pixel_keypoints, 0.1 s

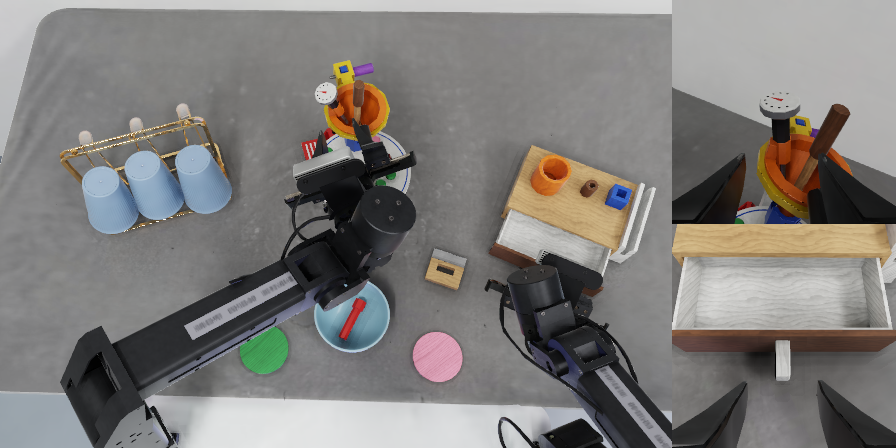R 324 101 917, 30 -25 92, 90 39 -19, 41. L 4 -119 776, -17 -85 51, 93 -31 -22, 42. Camera 976, -2 -37 -93

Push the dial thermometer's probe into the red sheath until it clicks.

R709642500687583501726609500 L519477500526351499480377501
